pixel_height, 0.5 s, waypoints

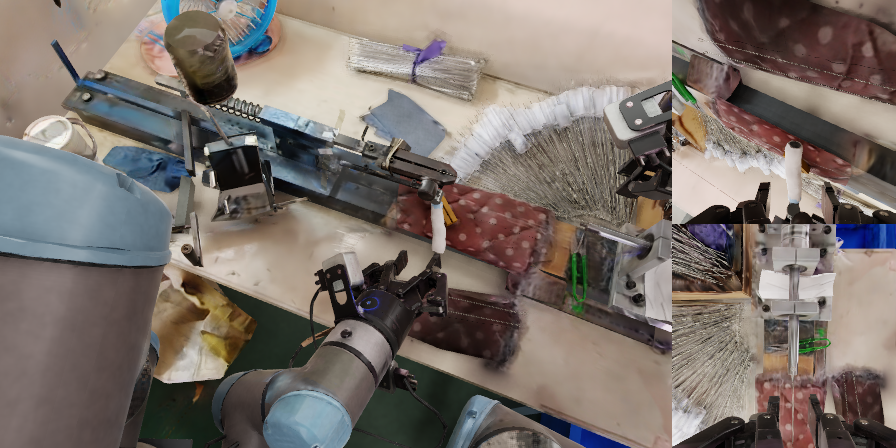R 358 499 289, 0 100 0, -36 0 -93, 26. L 115 630 231, 49 44 75, -85 43 31, 44. Camera 764, 0 91 42, 100 0 0

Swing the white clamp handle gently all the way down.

done
